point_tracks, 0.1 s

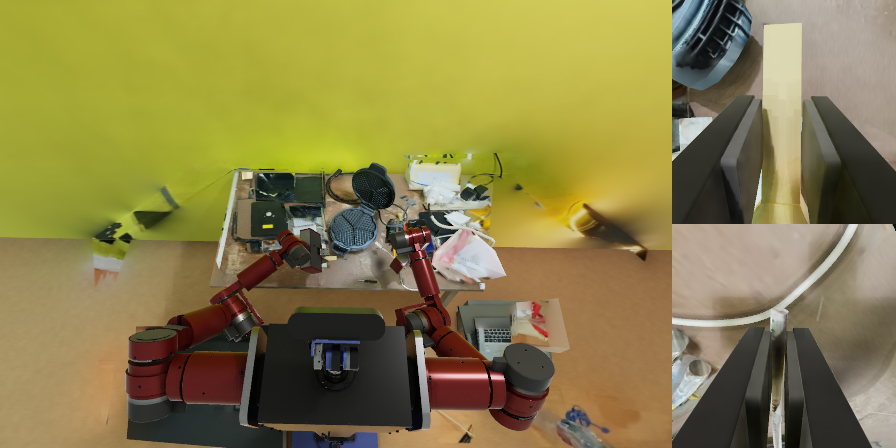R 262 157 1410, -9 44 89, -74 57 -36, 5. L -48 133 1402, 43 32 85, 5 93 -37, 16. Camera 1342, 0 -53 -85
0: (410.9, 252.5, 1.303)
1: (404.6, 261.9, 1.415)
2: (400.2, 265.8, 1.406)
10: (308.7, 250.1, 1.301)
11: (323.9, 262.3, 1.396)
12: (323.6, 253.5, 1.409)

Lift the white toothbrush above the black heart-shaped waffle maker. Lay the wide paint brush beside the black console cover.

0: (407.0, 251.4, 1.279)
1: (399.4, 261.0, 1.390)
2: (396.2, 264.4, 1.382)
10: (292.0, 249.8, 1.301)
11: (308.5, 260.2, 1.399)
12: (308.4, 255.3, 1.406)
